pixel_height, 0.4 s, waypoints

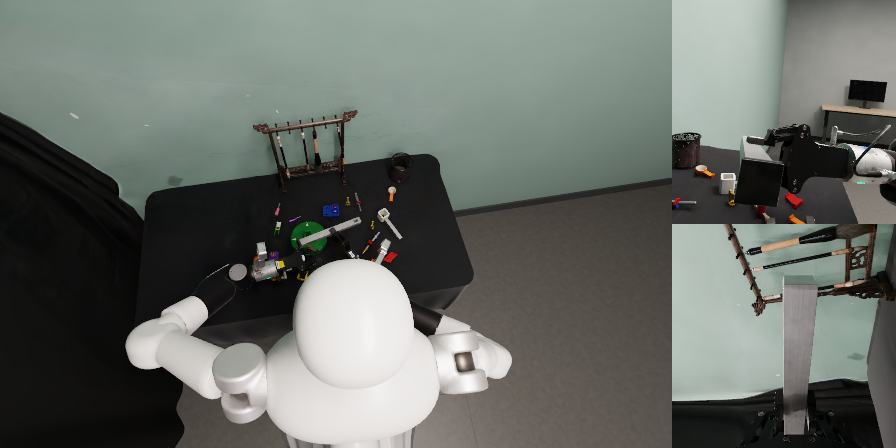R -32 1069 478, -59 -17 79, -25 97 3, 20. L -90 1117 416, 96 0 28, 28 -10 -96, 29. Camera 1267, -2 90 43, 100 2 0

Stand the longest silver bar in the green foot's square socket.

R339252149465518522480 L316256150500500500499
